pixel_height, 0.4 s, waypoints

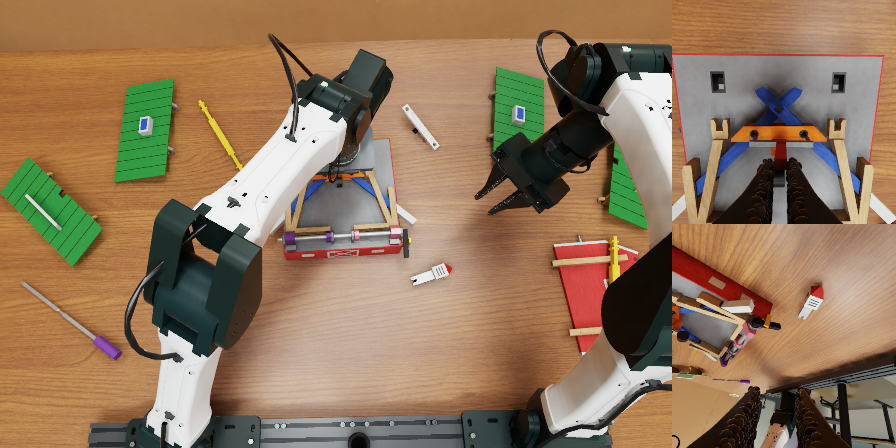R 218 601 257, -48 85 -21, 60 14 -79, 21. L 3 676 361, 0 97 25, 100 -1 5, 7. Camera 789, 0 94 35, 100 0 0

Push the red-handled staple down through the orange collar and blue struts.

R489202189500500500501 L337162112500498501493
